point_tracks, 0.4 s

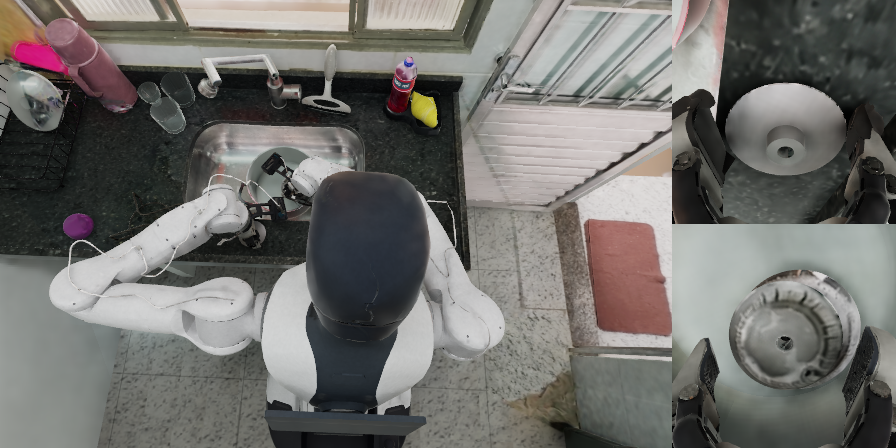R -152 -134 1293, -35 0 94, 61 -76 23, 91. L -236 26 1106, 14 25 96, 27 92 -28, 83. Camera 1074, 0 -29 -96
0: (301.3, 181.5, 1.181)
1: (281.9, 197.3, 1.280)
2: (302.3, 173.7, 1.306)
10: (241.0, 222.5, 0.991)
11: (260.3, 249.0, 1.092)
12: (253.1, 216.8, 1.120)

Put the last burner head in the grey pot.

0: (300.7, 170.0, 1.105)
1: (279.7, 187.2, 1.204)
2: (301.4, 162.3, 1.229)
10: (240.7, 222.1, 0.989)
11: (258.7, 242.2, 1.095)
12: (254.3, 222.8, 1.112)
